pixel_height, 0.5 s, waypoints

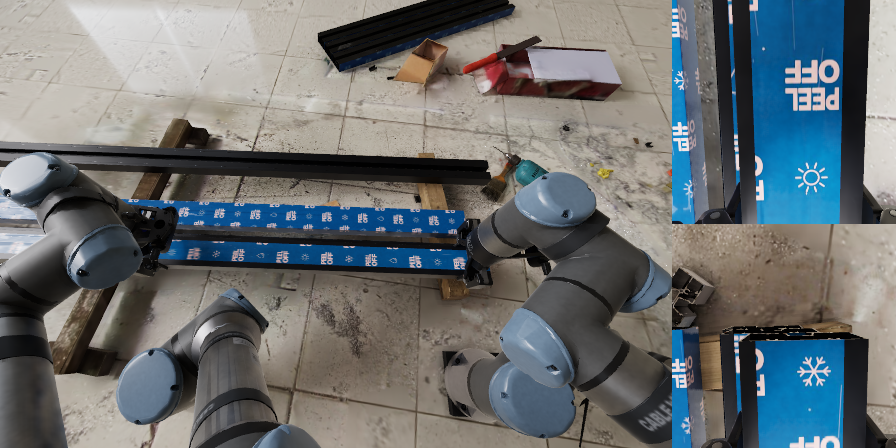R 289 622 176, -1 100 0, -4 0 -100, 71. L -392 611 198, -1 100 0, -3 0 -100, 71. Camera 774, 0 91 41, 100 0 0

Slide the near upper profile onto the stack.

R461262160500500500460 L165251171500500500460
